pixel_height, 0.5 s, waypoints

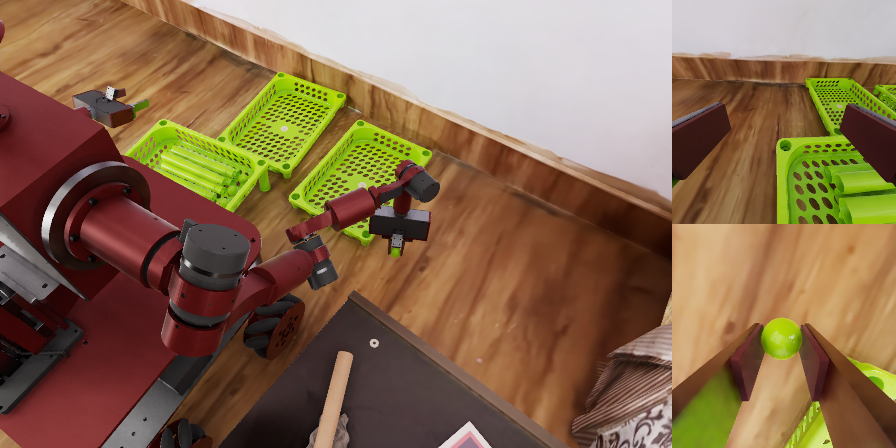R 175 1139 702, 0 98 -17, -98 3 18, 28. L -623 958 1136, 49 33 81, 86 -1 -52, 92. Camera 1229, 0 82 57, 100 0 0

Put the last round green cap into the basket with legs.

R333219131487451515472 L133098271500500500500
